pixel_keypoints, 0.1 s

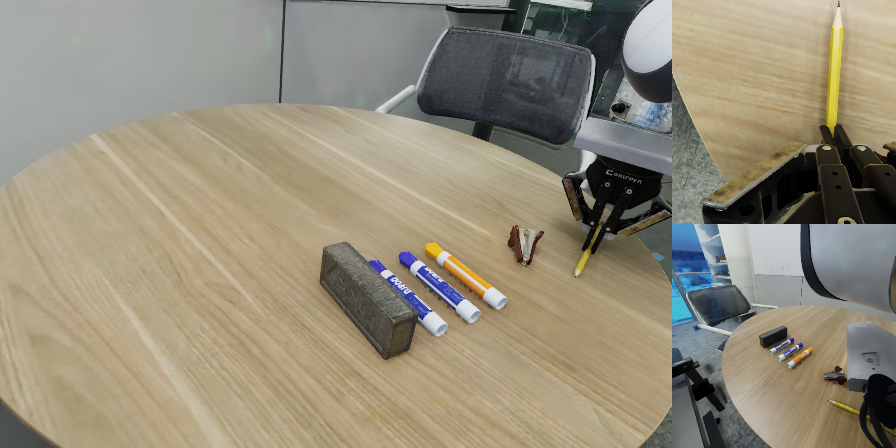R 349 25 628, -11 85 51, -80 -38 46, 7. Camera 323, 11 -85 -52

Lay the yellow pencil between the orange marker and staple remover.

R797394488766523491750514486
